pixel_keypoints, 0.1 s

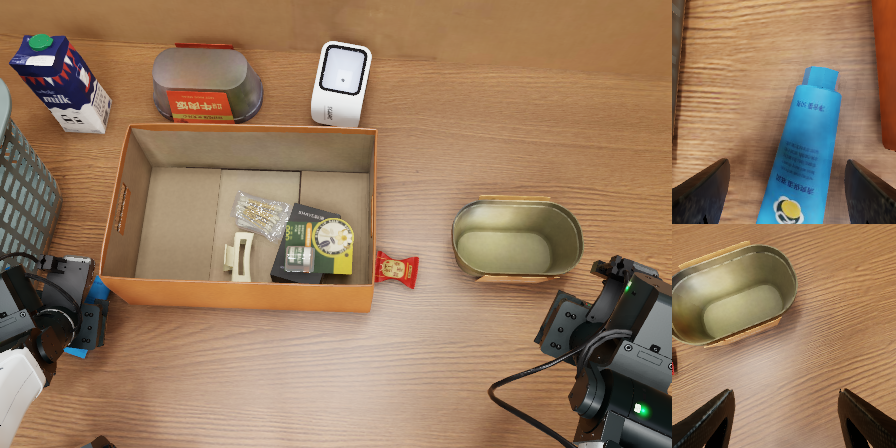R 300 113 715, 22 -19 96, 92 37 -13, 59. L -390 127 901, -7 -14 99, 99 13 9, 62. Camera 923, 0 -36 -93

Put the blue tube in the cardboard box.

R766698500711618500778658500 L216659499276625499219615498
